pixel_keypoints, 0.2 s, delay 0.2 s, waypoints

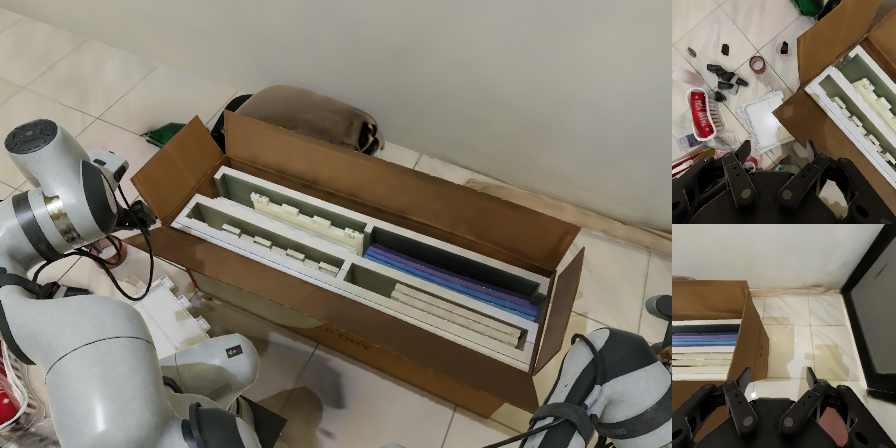R 494 218 782, 23 12 97, 90 35 -26, 89. L -423 35 952, -4 43 90, 92 -34 20, 90. Camera 1282, 0 -57 -82

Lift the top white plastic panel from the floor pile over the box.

L208527450265551458211604432
